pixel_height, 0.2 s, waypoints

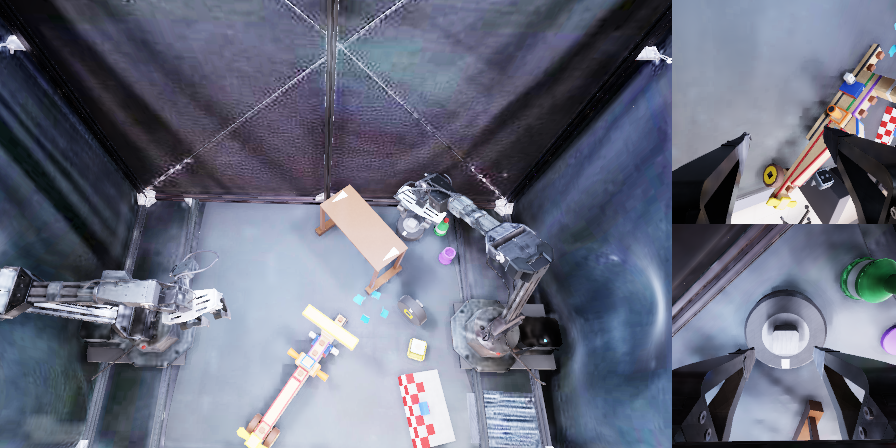R 280 1177 565, -1 100 0, 79 0 -62, 53. L -261 1062 230, 42 91 -1, 89 -41 18, 57. Camera 1245, 3 91 42, 100 -3 0

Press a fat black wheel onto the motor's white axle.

R411223046500500500499 L217318183500500499499
